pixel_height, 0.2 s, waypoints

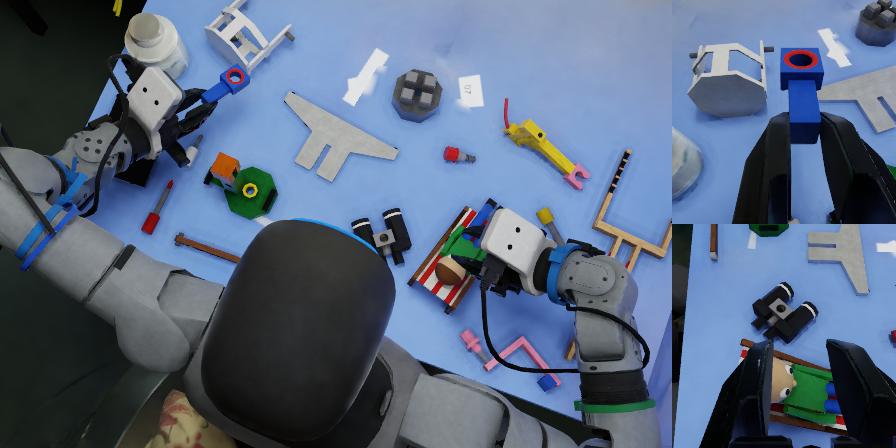R 151 872 168, -71 61 36, 45 -1 89, 30. L -161 881 352, 66 46 60, 67 1 -74, 16. Camera 1008, 0 98 22, 100 0 0

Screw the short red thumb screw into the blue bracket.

R465251145499501505501 L222113154502503494484
